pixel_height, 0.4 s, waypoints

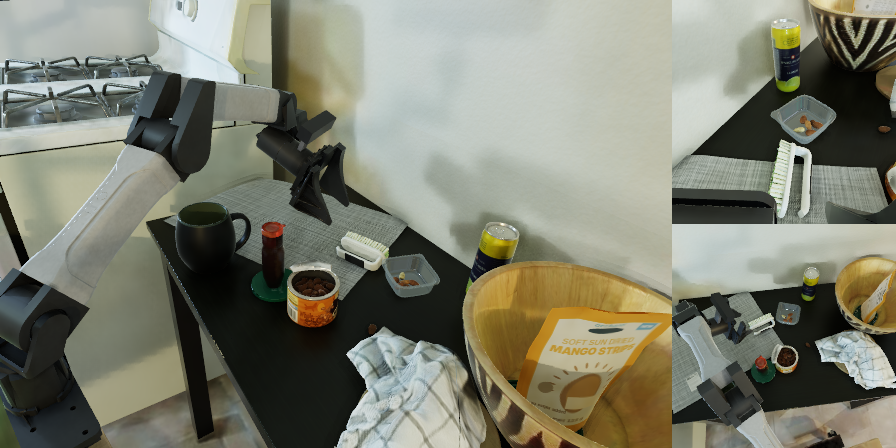R 24 413 726, 82 43 -39, -45 5 -89, 73. Camera 503, 3 52 85, 100 -6 0

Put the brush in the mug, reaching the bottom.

R331220071494502499501
